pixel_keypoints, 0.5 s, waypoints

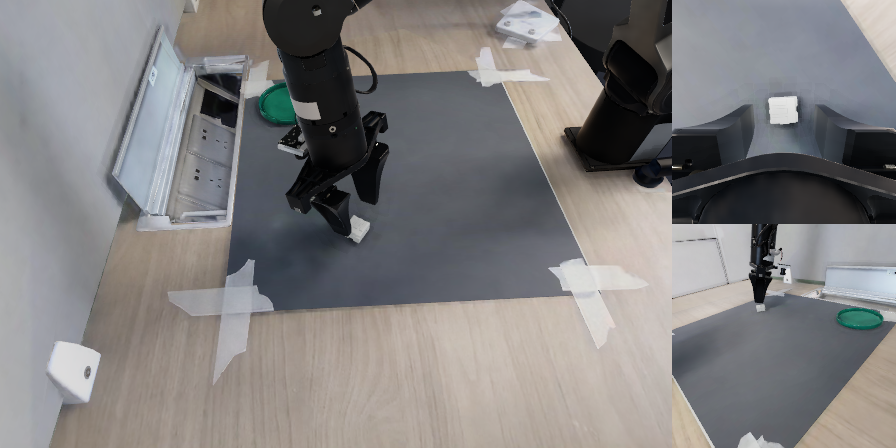R 19 -17 497, 22 69 69, -59 66 -47, 47. Camera 430, -2 -60 -80

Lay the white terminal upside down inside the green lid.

R485369568532472541502525549
